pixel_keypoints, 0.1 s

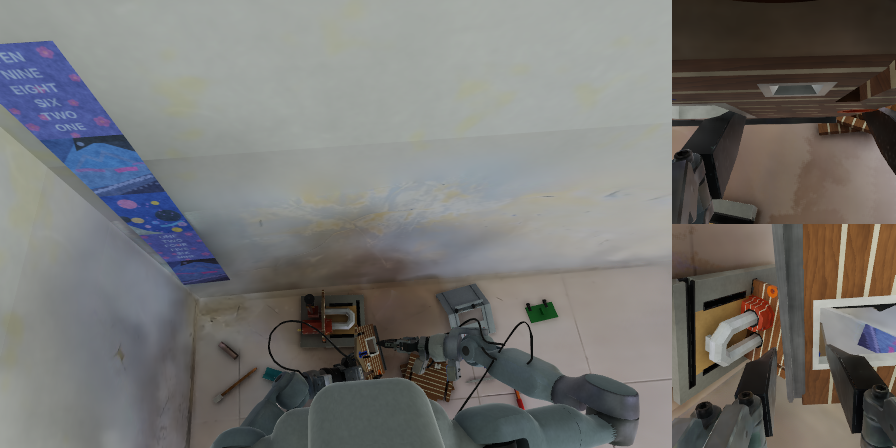R 143 372 1352, -87 6 49, -49 -10 -87, 32. L 126 432 1325, 85 -7 53, 23 94 -24, 68. Camera 1572, -1 -41 -91

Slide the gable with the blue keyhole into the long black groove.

R585681496552675499544678493 L508724500542720504539698496
